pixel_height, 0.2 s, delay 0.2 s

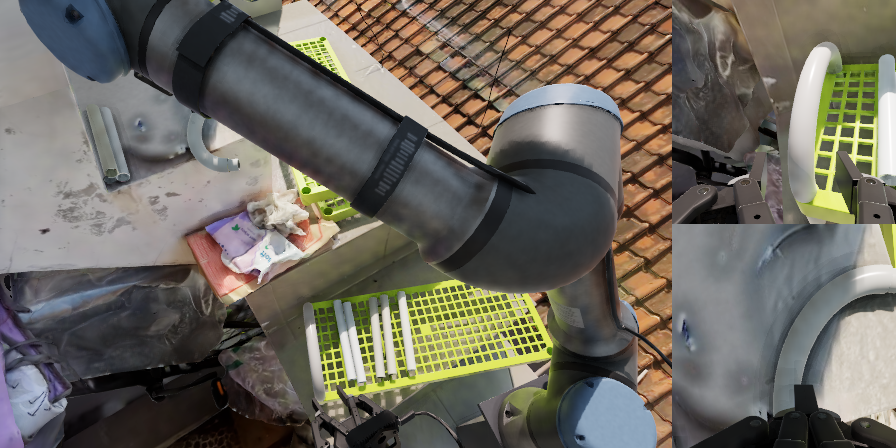R -235 387 482, -11 98 14, 97 8 22, 0. L -23 767 90, -52 48 70, 85 26 45, 49. Camera 911, -1 84 54, 100 1 0

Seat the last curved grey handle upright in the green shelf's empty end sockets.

R186108520503519492499 L328398144500500500499
